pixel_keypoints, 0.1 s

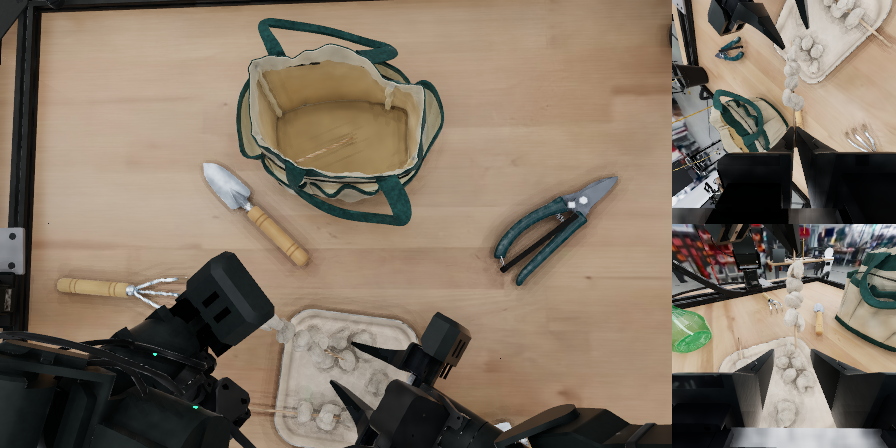R 16 148 625, -76 -39 52, 49 -87 7, 41. L -98 74 556, 44 -27 86, -66 54 51, 1. Camera 706, -8 -12 -99

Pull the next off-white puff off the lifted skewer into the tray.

R587781471472726473503641474 L301713500389627498400614502
